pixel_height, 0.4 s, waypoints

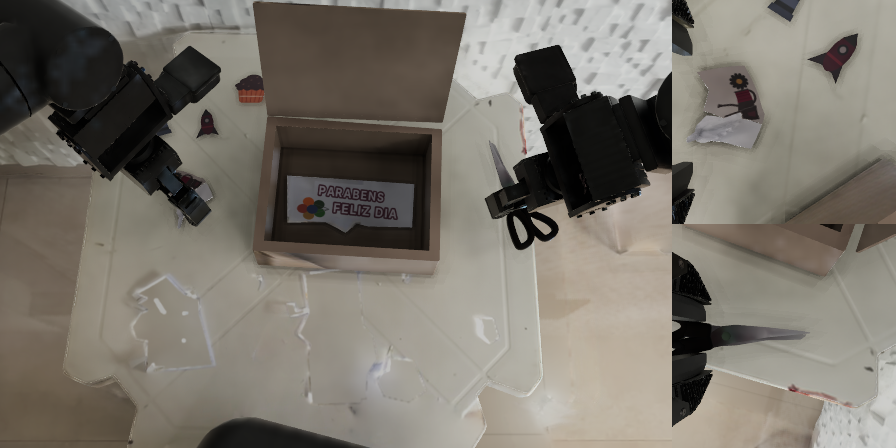R 226 783 285, -5 99 16, 96 0 28, 27. L -235 812 306, 0 100 0, 77 0 -64, 82. Camera 843, -1 95 31, 100 1 0

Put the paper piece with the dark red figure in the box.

R522196074501500500473 L170197029500500500501
